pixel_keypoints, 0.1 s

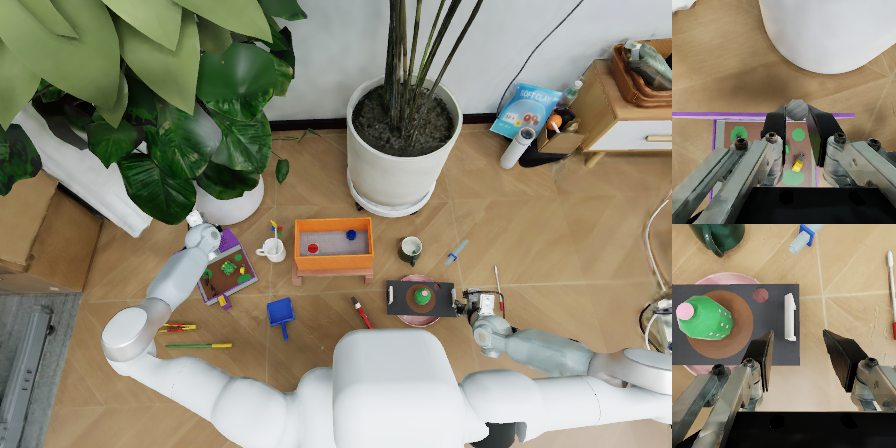R 448 274 1313, 4 -10 99, 100 3 -3, 44. L -460 28 1365, -24 -7 97, 88 -45 18, 16. Camera 1506, -2 -41 -91

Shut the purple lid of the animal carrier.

R636632500615614500636615500 L379533496385521494378525496
